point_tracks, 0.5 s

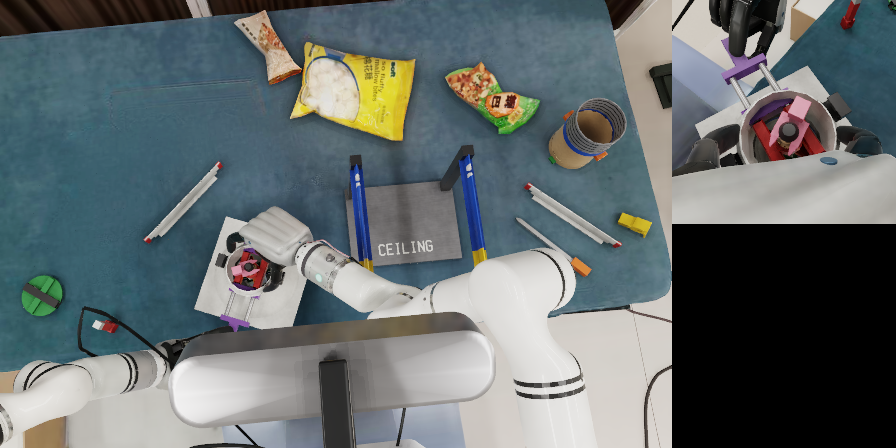R -143 77 970, -47 60 65, -68 -71 17, 82, tips -1 83 135, -11 155 146, -18 69 92, -34 75 80, -50 77 69. L -174 179 968, 83 -53 17, -5 25 97, 12, tips -3 101 112, 16 115 144, 21 69 88, 37 74 78, 53 78 69. Camera 1119, 0 -23 -97
0: (280.2, 227.2, 0.893)
1: (271.5, 291.8, 0.962)
2: (232.0, 248.1, 0.979)
3: (-0.001, 0.083, 0.135)
4: (-0.011, 0.155, 0.146)
5: (-0.018, 0.069, 0.092)
6: (-0.034, 0.075, 0.080)
7: (-0.050, 0.077, 0.069)
10: (170.1, 371.2, 0.947)
11: (233.8, 330.8, 0.984)
12: (231.3, 329.6, 0.953)
13: (-0.003, 0.101, 0.112)
14: (0.016, 0.115, 0.144)
15: (0.021, 0.069, 0.088)
16: (0.037, 0.074, 0.078)
17: (0.053, 0.078, 0.069)

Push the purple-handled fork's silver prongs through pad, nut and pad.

0: (280.3, 227.3, 0.893)
1: (262.3, 281.7, 0.966)
2: (240.9, 258.0, 0.975)
10: (172.8, 363.1, 0.950)
11: (235.9, 323.0, 0.981)
12: (234.4, 322.0, 0.961)
13: (-0.003, 0.100, 0.113)
14: (0.016, 0.115, 0.143)
15: (0.020, 0.069, 0.088)
